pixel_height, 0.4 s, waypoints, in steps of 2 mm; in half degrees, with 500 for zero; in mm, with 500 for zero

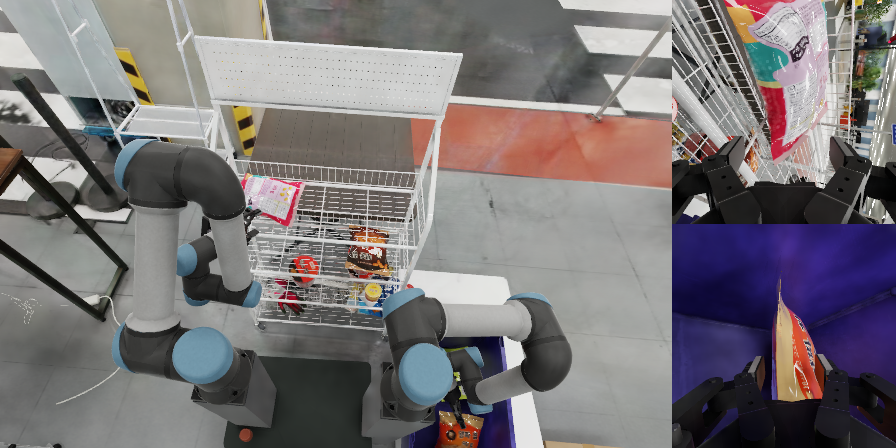R 539 1581 169, 39 61 -69, -18 -69 -70, 46. L -230 957 666, 54 40 74, 24 -91 33, 75. Camera 1943, 2 82 57, 100 -3 0

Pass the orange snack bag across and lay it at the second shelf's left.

R463417199500500499499 L257222493500500500501
